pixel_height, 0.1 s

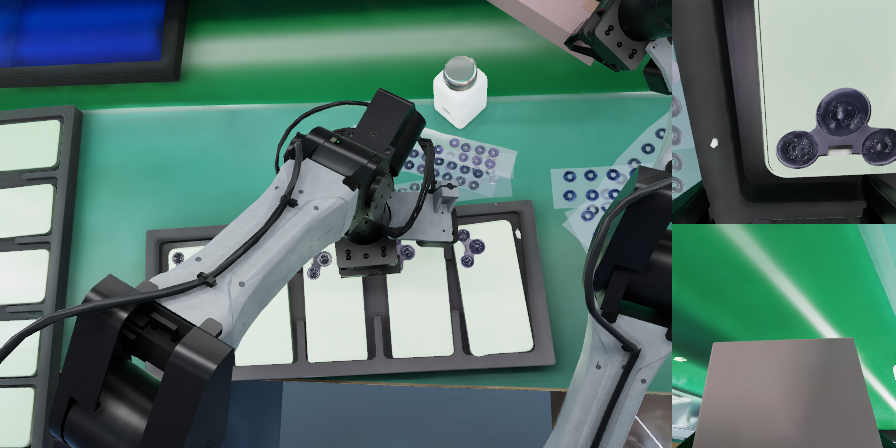R 197 684 426, -38 83 40, -61 11 -79, 48. L -66 736 192, 3 100 2, 5 1 -100, 67. Camera 770, -14 95 27, 99 15 0

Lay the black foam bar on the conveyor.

R589036052496502492489 L372238032500501503484
